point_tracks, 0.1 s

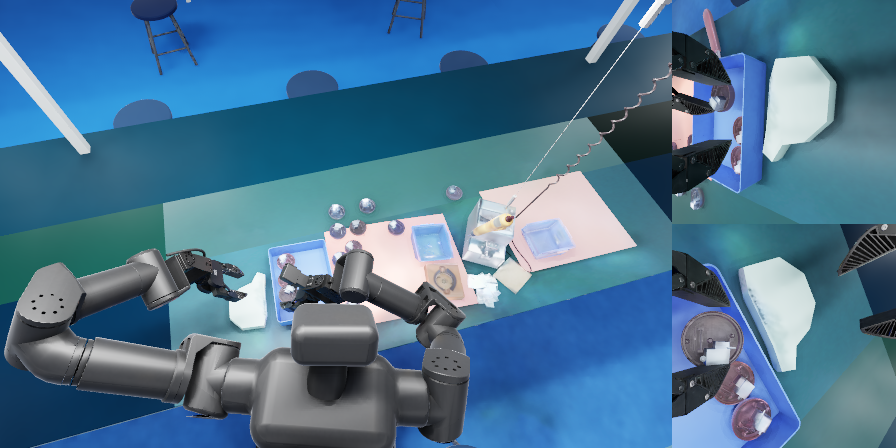R -154 223 1234, -59 22 77, 31 -82 48, 63. L -286 186 1164, 47 32 82, -27 -84 48, 61. Camera 1272, 2 -50 -87
0: (308.2, 290.0, 1.142)
1: (283.2, 305.2, 1.215)
2: (292.8, 281.9, 1.254)
10: (212.6, 277.5, 1.065)
11: (239.6, 273.5, 1.183)
12: (243.6, 298.1, 1.145)

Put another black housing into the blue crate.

0: (308.2, 290.7, 1.147)
1: (283.8, 304.2, 1.222)
2: (292.2, 283.8, 1.257)
10: (212.6, 277.5, 1.065)
11: (239.6, 273.7, 1.183)
12: (243.6, 297.9, 1.145)
